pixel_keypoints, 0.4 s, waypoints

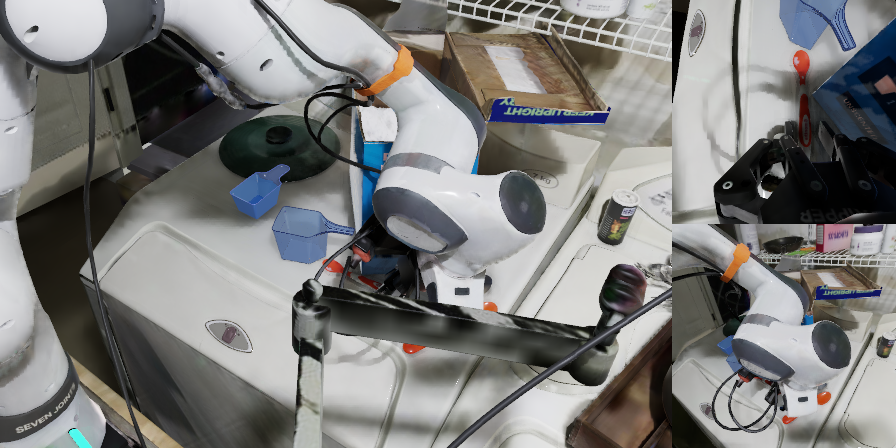R 75 97 957, -35 36 86, 57 -65 50, 34. Camera 706, 0 -77 -64

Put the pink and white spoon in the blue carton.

R586559499546602508553588491
